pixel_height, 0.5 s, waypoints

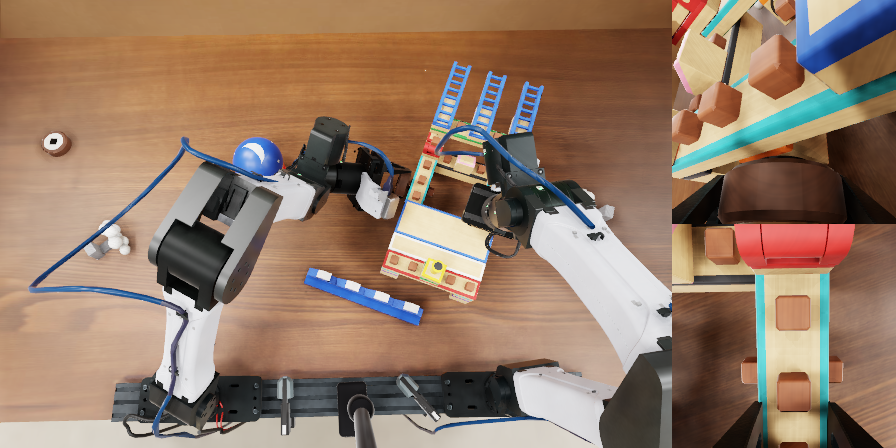R 271 691 241, 16 94 31, 93 -4 -36, 31. L 126 729 316, 92 38 9, -22 70 -68, 51. Camera 780, 0 95 30, 100 0 0

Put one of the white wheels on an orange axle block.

R491215088500499505469 L400183058501504499459
